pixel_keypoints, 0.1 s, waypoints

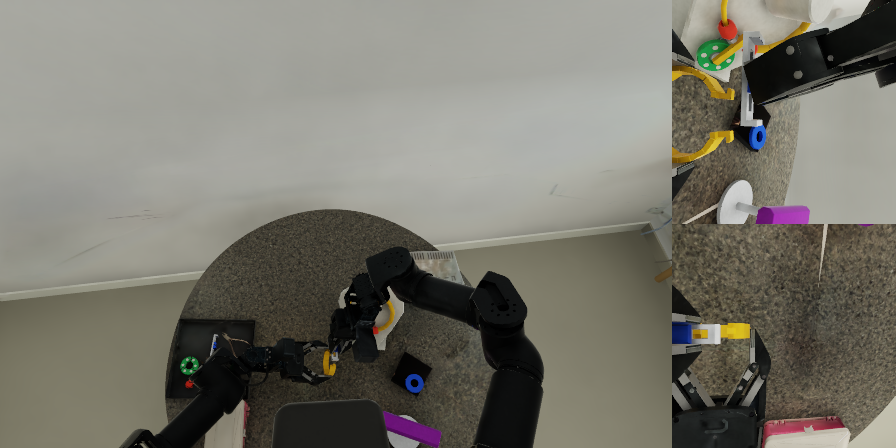R 2 312 1208, -32 72 62, -93 -14 -33, 16. L -23 368 1256, 93 15 35, 5 87 -49, 68. Camera 1388, 1 -48 -88

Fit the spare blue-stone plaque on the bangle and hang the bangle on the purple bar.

R517645499505687497497686501 L448704500492721508491694492
